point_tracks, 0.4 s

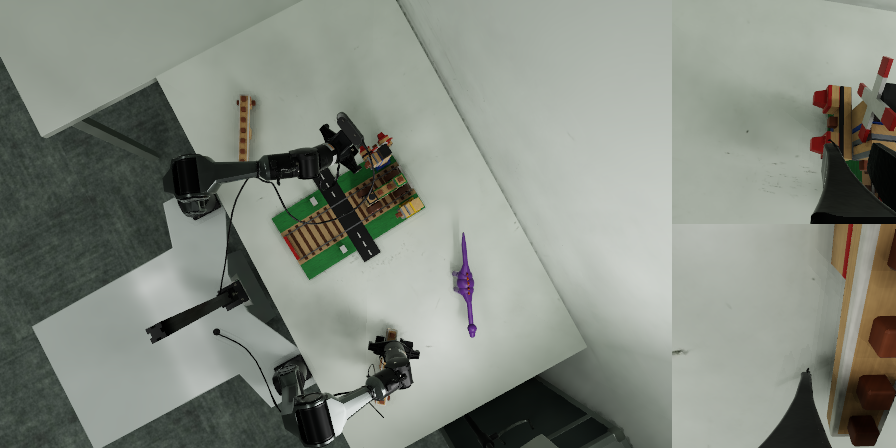R 165 352 1276, 3 -9 100, -98 -18 1, 55. L 49 -217 1136, 52 -36 77, 61 79 -5, 22. Camera 1331, 0 -4 -100
0: (395.6, 357.5, 1.157)
1: (403.5, 343.8, 1.276)
2: (378.8, 339.2, 1.277)
10: (330.3, 152.9, 1.043)
11: (359.1, 148.7, 1.135)
12: (349.6, 136.5, 1.137)

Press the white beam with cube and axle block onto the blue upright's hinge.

0: (395.6, 356.8, 1.157)
1: (396.9, 341.9, 1.276)
2: (385.3, 339.8, 1.277)
10: (308.2, 139.1, 1.041)
11: (338.7, 140.2, 1.140)
12: (317.8, 121.6, 1.145)
